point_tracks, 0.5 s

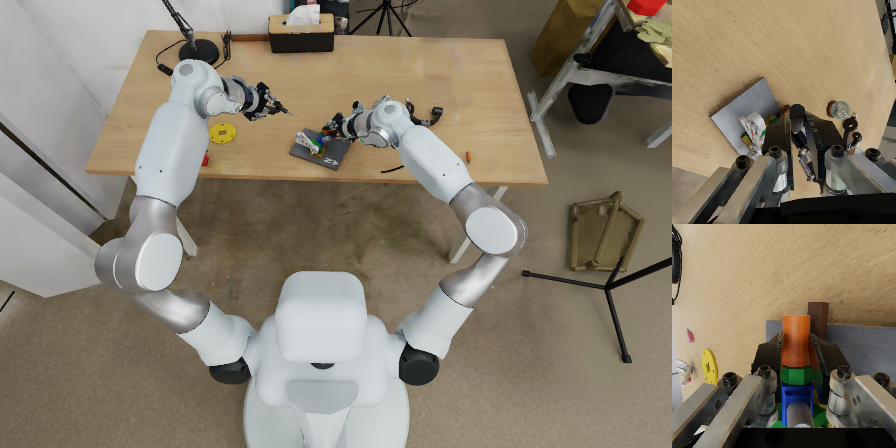R -30 -288 1101, -55 -14 82, 63 58 52, 20. L -154 -316 969, 41 -15 90, 55 -75 -37, 10. Camera 877, 1 -48 -88
0: (348.9, 127.4, 1.002)
1: (322.1, 126.0, 1.090)
2: (330.3, 135.3, 1.111)
10: (251.8, 100.6, 0.861)
11: (282.0, 103.0, 0.963)
12: (276.6, 112.6, 0.974)

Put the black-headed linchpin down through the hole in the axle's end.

0: (348.9, 127.4, 1.002)
1: (323.4, 127.4, 1.094)
2: (329.1, 133.9, 1.108)
10: (266.7, 122.1, 0.894)
11: (294.5, 127.5, 0.998)
12: (289.5, 131.9, 1.006)
